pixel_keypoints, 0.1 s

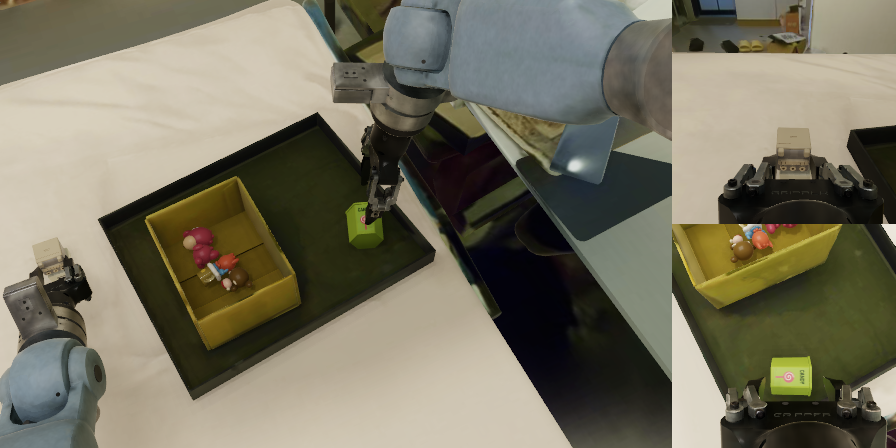R 42 -32 953, -18 54 82, -7 -84 54, 65. L -403 58 983, -35 -38 85, 91 -35 22, 35. Camera 892, 0 -54 -84

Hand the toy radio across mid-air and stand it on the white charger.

R549391509531511507525433509 L221617499248545502194573498
